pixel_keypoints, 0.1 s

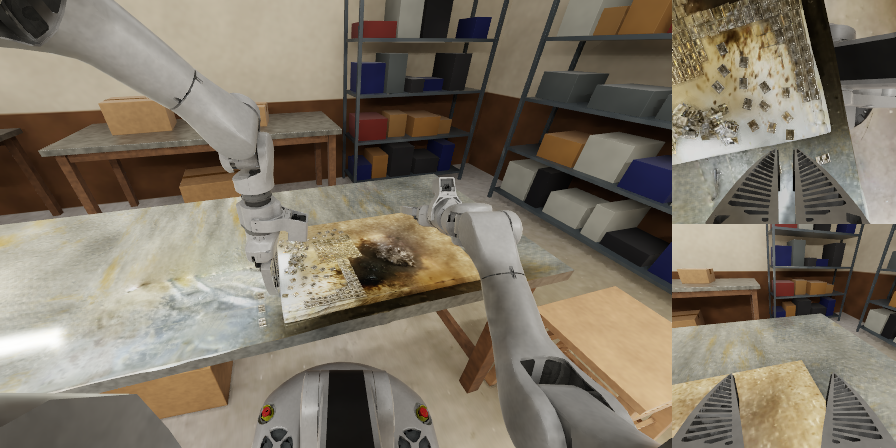R 276 -49 868, 2 -14 99, 100 -1 -2, 119. L -152 153 665, 1 84 54, 3 54 -84, 18. Base. Camera 547, 0 -84 -55

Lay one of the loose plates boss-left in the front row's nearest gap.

R598483500566478500606477500 L434536499439605494442584504
